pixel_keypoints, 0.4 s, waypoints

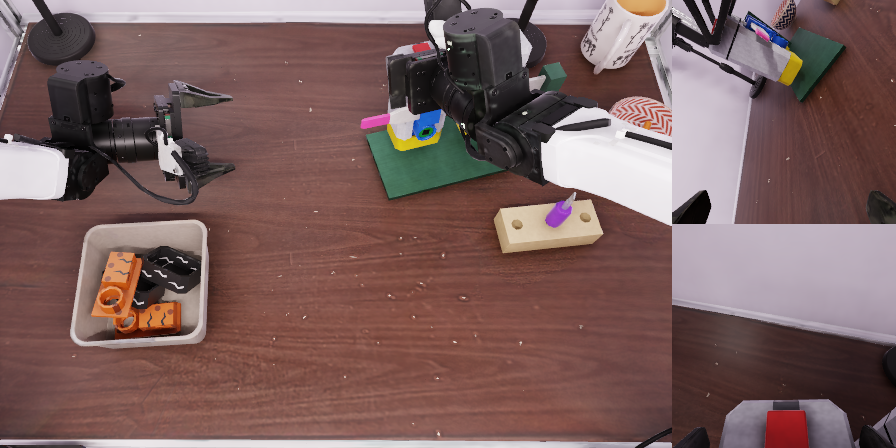R 115 -219 698, -24 -58 78, 96 -25 11, 88. L -155 -125 745, 93 -13 35, -5 89 46, 93. Camera 723, 0 -43 -90

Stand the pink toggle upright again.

R627315497549279503630252500 L300376500392425501388303498
